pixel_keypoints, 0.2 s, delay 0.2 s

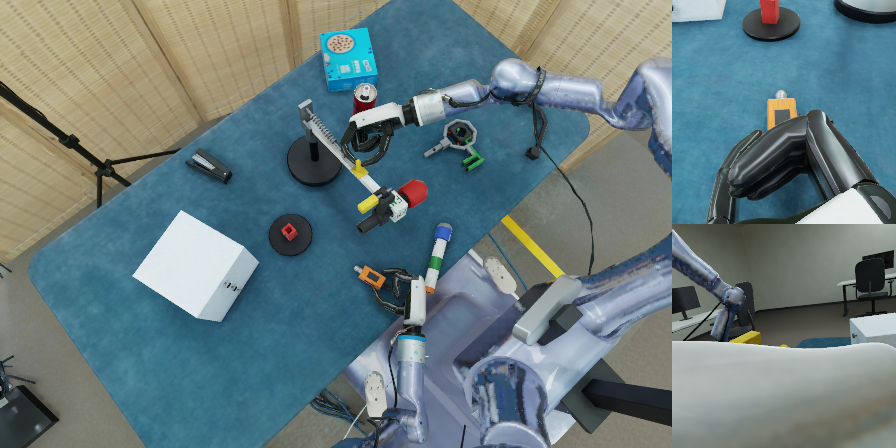R 45 -116 745, -38 86 -34, -91 -30 28, 8, tips -19 97 105, -41 104 134, -31 76 72, -48 78 65, -63 79 55. L 104 135 888, -66 -24 71, 57 -78 26, 41, tips 11 91 119, 31 123 141, 28 79 84, 44 75 72, 59 76 62. Camera 920, 0 -30 -96

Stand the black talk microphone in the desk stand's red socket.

R543344500527414502518411499t500500500 L582600471544546454527580435t500500500i500499500
